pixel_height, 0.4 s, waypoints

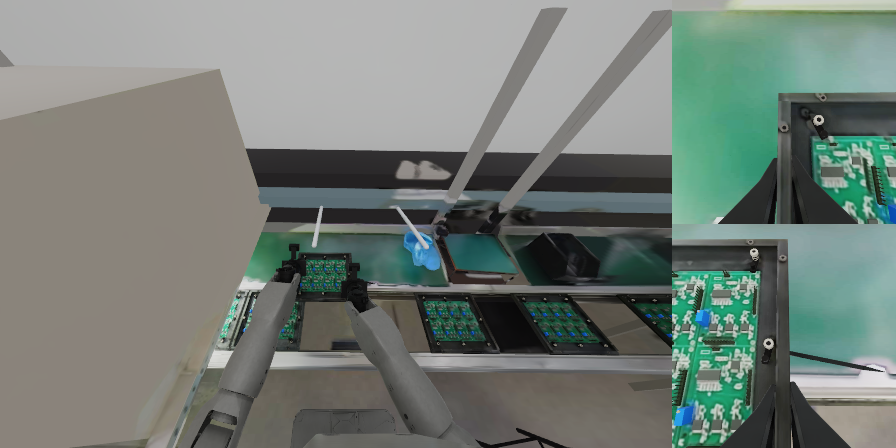R 80 754 410, 0 68 73, 100 0 0, 11. L -169 752 502, 0 69 73, 100 1 0, 11. Base. Camera 827, 1 70 72, 100 -1 0

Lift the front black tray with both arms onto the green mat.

R347264063503500501489 L298247069504500500489 B500500500
